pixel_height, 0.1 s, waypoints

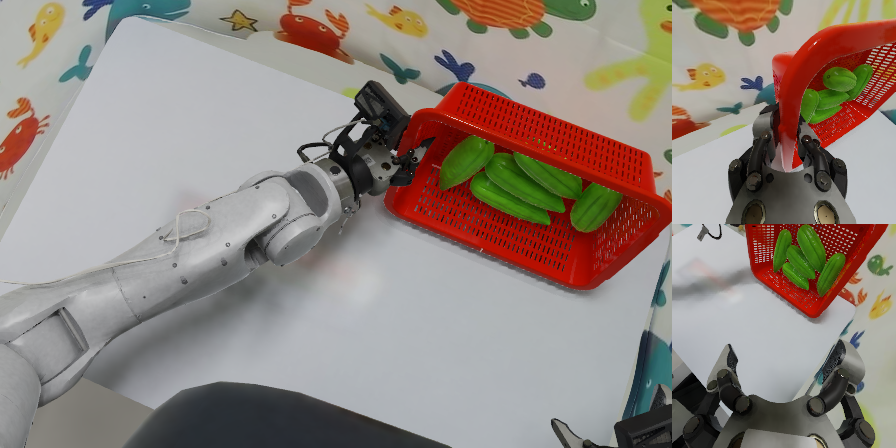R 315 796 -4, -25 50 83, 96 0 29, 121. L 120 840 347, 78 29 55, 60 -13 -79, 11. Camera 1013, 0 97 26, 100 0 0

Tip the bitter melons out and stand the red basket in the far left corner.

R602401217500500500500 L421140176509500497489
